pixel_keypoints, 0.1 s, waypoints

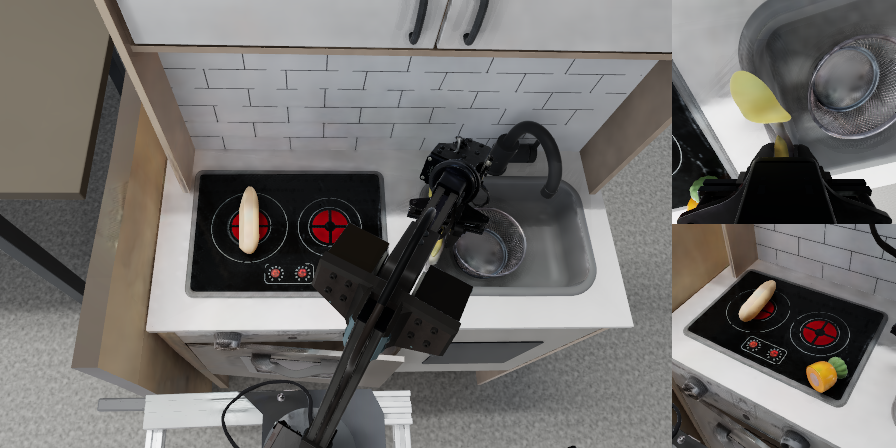R 141 14 730, -5 55 83, 97 24 -10, 18. Camera 774, 4 -40 -92

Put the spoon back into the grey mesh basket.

R665479512640499534656510533
